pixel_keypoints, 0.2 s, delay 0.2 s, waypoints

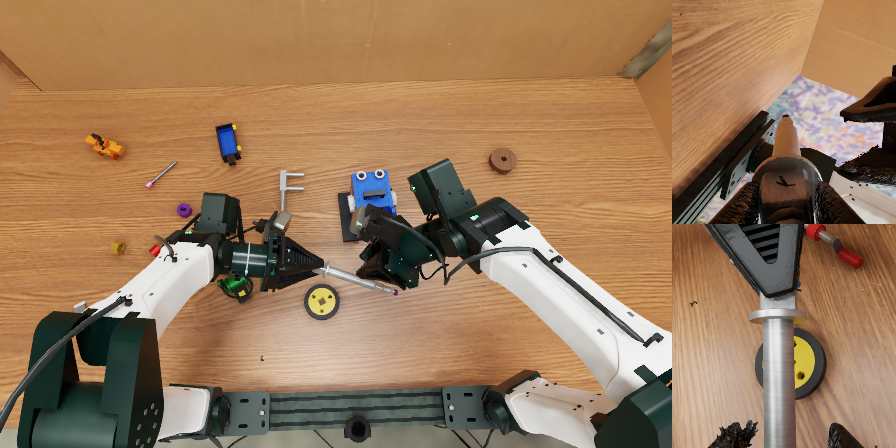R 49 69 640, -70 34 62, 21 -74 64, 27. L -36 74 665, 96 12 25, 28 -59 -76, 19. Camera 785, 1 -37 -93

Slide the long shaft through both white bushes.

R591528489527580486532542491 L410552501481559512478567490
